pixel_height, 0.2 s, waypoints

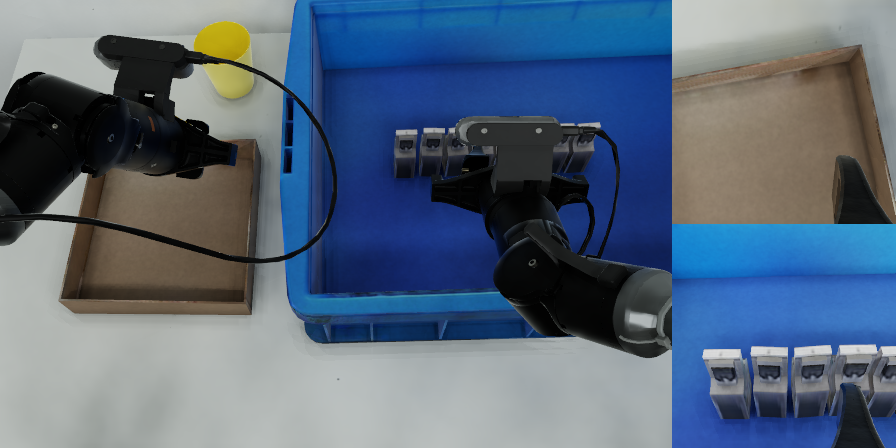R 133 574 365, 3 50 87, 100 0 -4, 32. L -189 548 366, 8 88 46, 98 1 -20, 27. Camera 715, -6 89 45, 100 6 0

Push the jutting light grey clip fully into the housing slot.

R527154154502499499528 L187150167500500500501
